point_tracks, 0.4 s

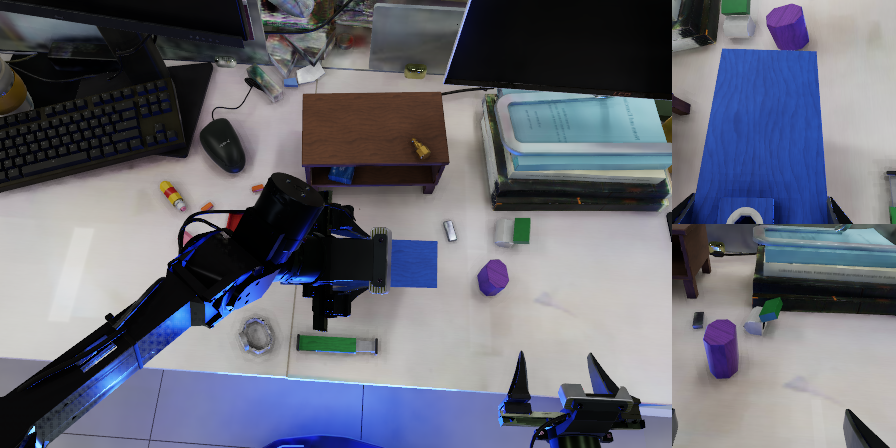R 297 186 652, 5 -82 57, 100 1 -7, 88. L 34 51 645, 68 10 72, -4 99 -10, 64. Camera 769, 0 -37 -93
0: (577.6, 459.2, 0.583)
1: (515.6, 360.4, 0.655)
2: (597.8, 362.9, 0.648)
10: (294.8, 257.9, 0.558)
11: (360.7, 293.9, 0.641)
12: (362.5, 231.0, 0.650)

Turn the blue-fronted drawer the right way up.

0: (583.1, 445.9, 0.563)
1: (526.6, 352.1, 0.645)
2: (577.3, 350.5, 0.642)
10: (337.3, 337.3, 0.548)
11: (388.8, 300.5, 0.645)
12: (391.5, 274.0, 0.624)
